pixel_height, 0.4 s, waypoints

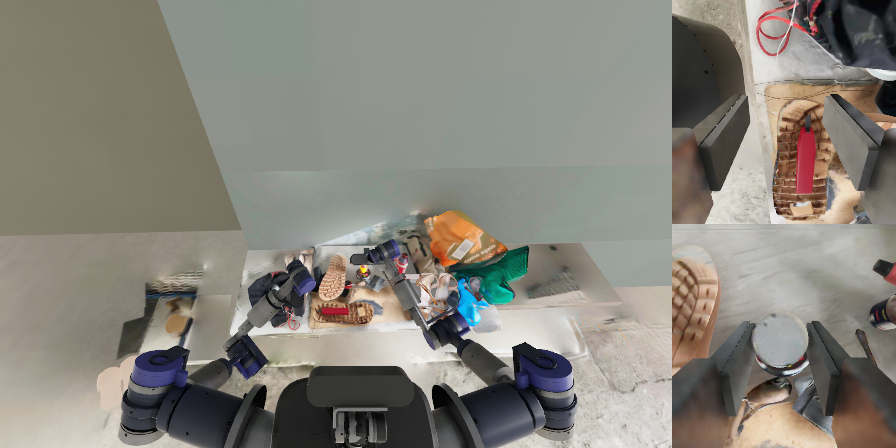R 151 1205 785, -2 87 49, 100 0 3, 29. L -130 1169 537, 0 100 0, 1 0 100, 44. Camera 1339, 1 76 65, 100 -1 0

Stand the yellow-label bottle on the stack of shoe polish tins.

R365262131501499500471 L302306170500500499498
